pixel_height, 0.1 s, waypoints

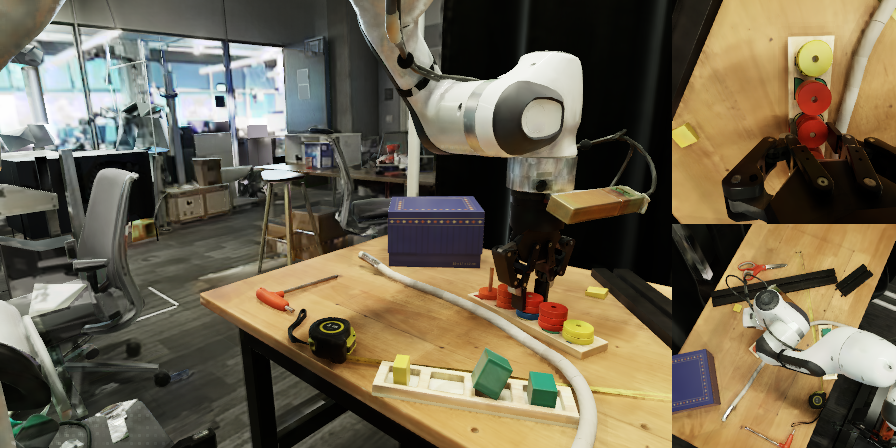R 281 277 612, 0 100 0, -92 0 -40, 36. Camera 316, -1 24 97, 100 4 0

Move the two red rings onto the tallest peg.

R528290053500498500465
